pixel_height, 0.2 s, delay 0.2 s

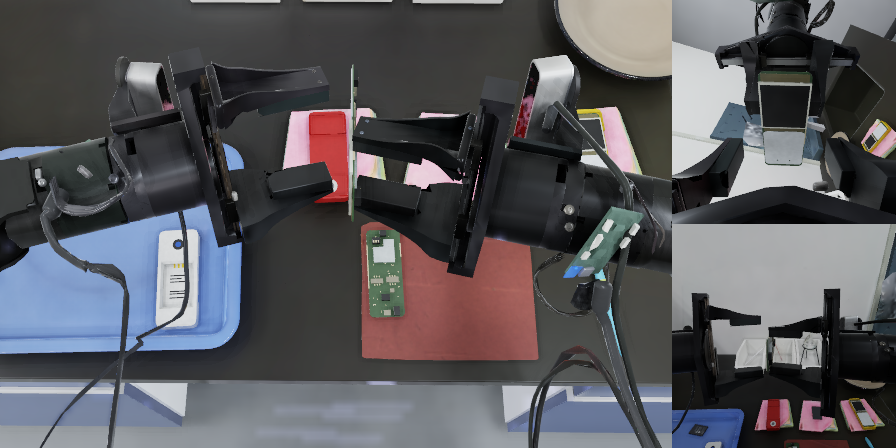R 20 425 213, -96 7 26, 1 -96 29, 41. L -22 434 240, 95 7 29, 2 96 -29, 71. Camera 854, -1 93 38, 100 1 0

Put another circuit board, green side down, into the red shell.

R373168428500500500459 L334134420500505500501
